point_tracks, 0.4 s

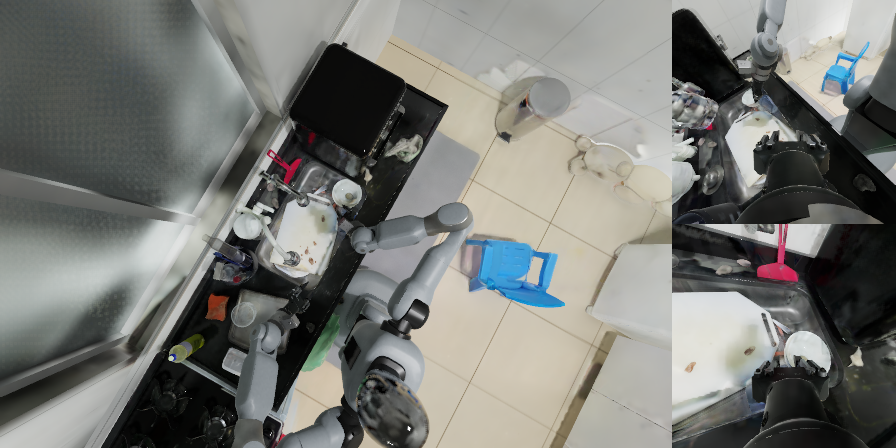R 21 -74 1481, -28 -48 83, 64 -73 -21, 31. L -106 257 1290, 44 -42 79, 48 86 19, 40. Camera 1572, 0 -8 -100
0: (348.5, 220.3, 1.381)
1: (337.0, 212.1, 1.486)
2: (344.0, 204.0, 1.475)
10: (294.0, 305.6, 1.195)
11: (313.6, 293.1, 1.296)
12: (306.3, 281.1, 1.284)

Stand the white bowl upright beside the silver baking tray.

0: (347.3, 221.6, 1.382)
1: (336.5, 212.7, 1.487)
2: (343.7, 205.1, 1.476)
10: (294.8, 304.2, 1.195)
11: (314.0, 291.4, 1.296)
12: (307.4, 280.1, 1.284)
